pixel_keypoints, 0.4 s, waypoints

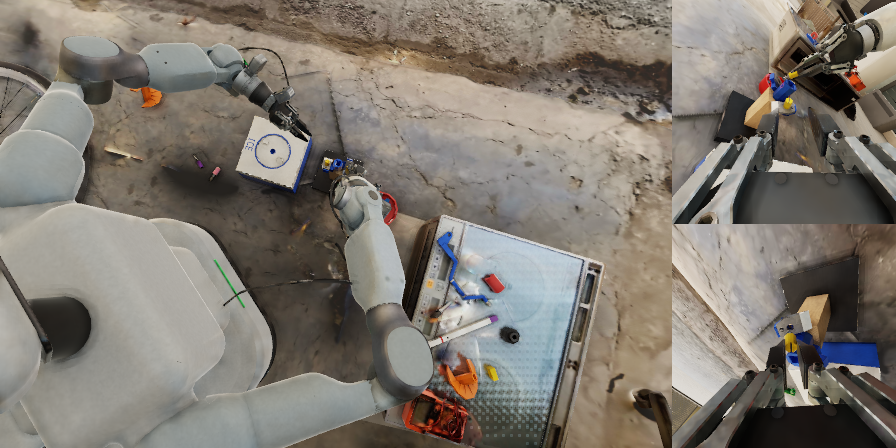R 37 -164 1098, -7 -44 90, -54 77 33, 13. L -86 -259 1085, 74 63 23, -29 62 -73, 32. Camera 1253, 0 -11 -99

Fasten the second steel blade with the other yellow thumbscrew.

R517437508514413510510422506 L439327500468374503473365497
